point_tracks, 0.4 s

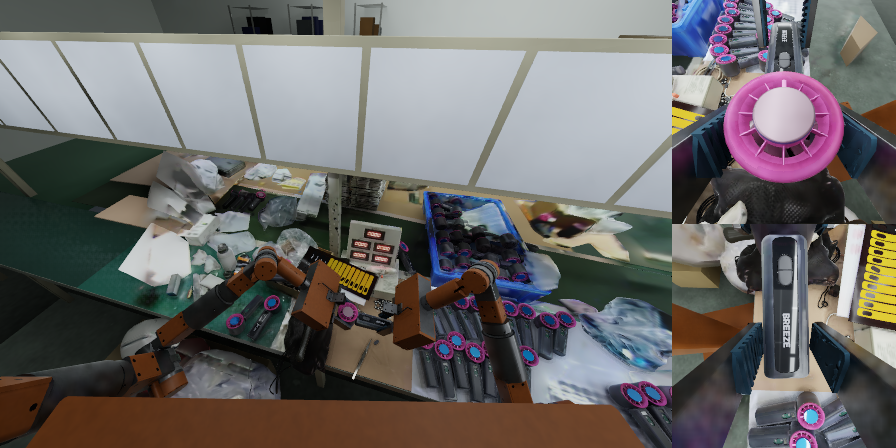R 133 278 637, -48 58 66, 23 -64 73, 38. L 33 259 652, 69 63 35, -22 64 -73, 57. Base. Camera 822, 0 -75 -66
0: (414.0, 309.3, 0.558)
1: (382.8, 333.8, 0.616)
2: (384.4, 313.9, 0.658)
10: (317.1, 292.6, 0.610)
11: (344.9, 328.0, 0.623)
12: (349.8, 302.7, 0.680)
base: (0.000, 0.000, 0.000)

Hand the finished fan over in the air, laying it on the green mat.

0: (423.7, 305.5, 0.537)
1: (389.8, 332.4, 0.593)
2: (392.8, 308.2, 0.644)
10: (297.7, 288.5, 0.615)
11: (327.8, 316.1, 0.645)
12: (330.6, 304.6, 0.671)
base: (0.000, 0.000, -0.002)
